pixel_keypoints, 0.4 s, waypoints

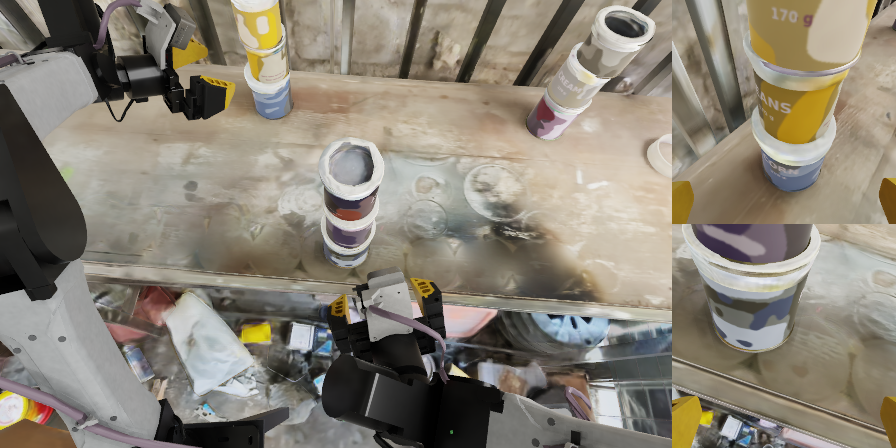R 62 100 528, -11 -58 81, 97 -24 -5, 93. L -196 -248 596, 76 -33 56, 57 74 -35, 93. Camera 571, 2 -41 -91

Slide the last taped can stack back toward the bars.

R527700530477583494559577509 L299281500396303499362238501
